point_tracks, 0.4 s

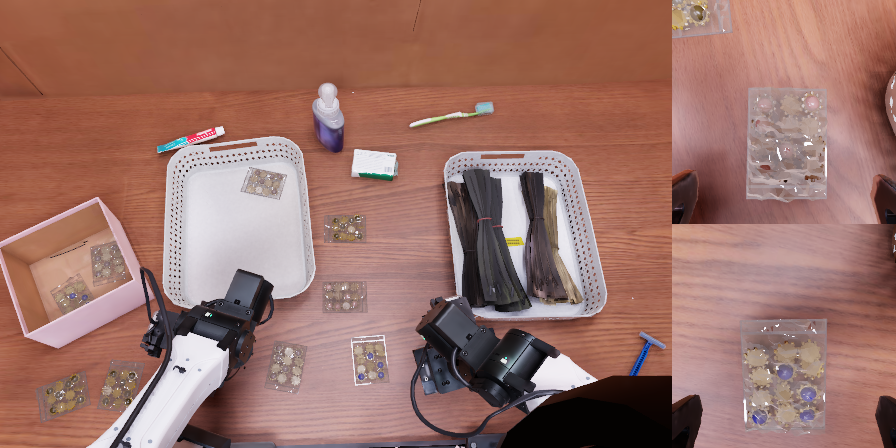R 184 219 817, -6 20 98, 96 -24 11, 83. L -221 205 820, -45 24 86, 25 -89 38, 84. Camera 896, 0 -42 -91
0: (473.5, 364.4, 0.700)
1: (419.1, 367.5, 0.811)
2: (478.5, 350.1, 0.823)
10: (218.7, 347.7, 0.716)
11: (211.7, 318.9, 0.839)
12: (189.1, 381.6, 0.800)

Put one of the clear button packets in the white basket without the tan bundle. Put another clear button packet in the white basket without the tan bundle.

0: (471.2, 366.9, 0.718)
1: (418.4, 368.5, 0.830)
2: (477.5, 353.0, 0.840)
10: (221.4, 352.0, 0.738)
11: (215.9, 322.8, 0.862)
12: (192.7, 383.7, 0.824)
